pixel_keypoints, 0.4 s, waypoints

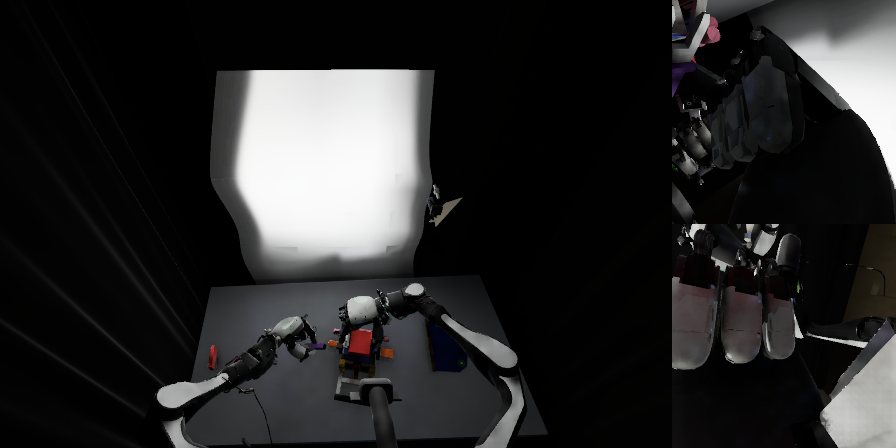R 64 371 1011, -24 97 0, 97 24 -2, 79, tips 25 130 76, 31 24 84, 25 75 10, 40 75 -2, 55 74 -17. L -72 405 1065, 97 24 -1, 17 -66 73, 14, tips 35 -93 67, 34 -52 69, 16 -73 11, 31 -72 -3, 44 -72 -18. Camera 1193, -2 -71 -71

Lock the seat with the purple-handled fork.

R534604460510654444524663454t504481500i502516498 L457669460494673432492681441t500499500i500500500r500500500
